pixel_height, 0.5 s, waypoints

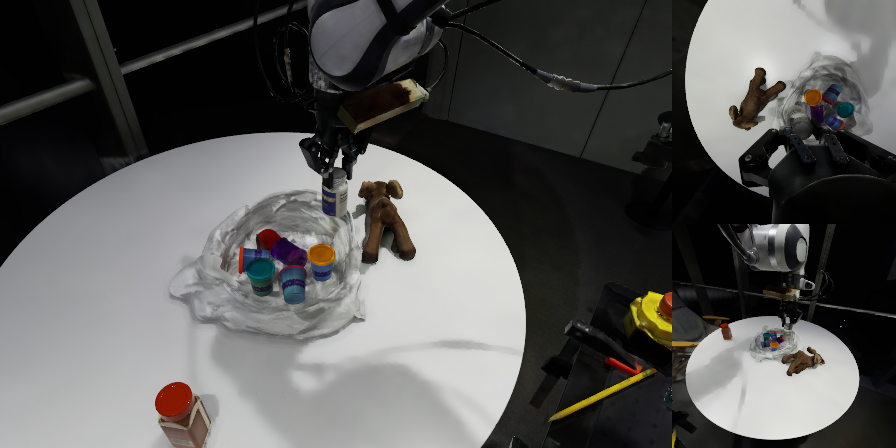R 3 420 608, -1 100 1, -76 0 -64, 39. Camera 608, 0 65 76, 100 0 0

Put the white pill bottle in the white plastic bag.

R299174174498502498461
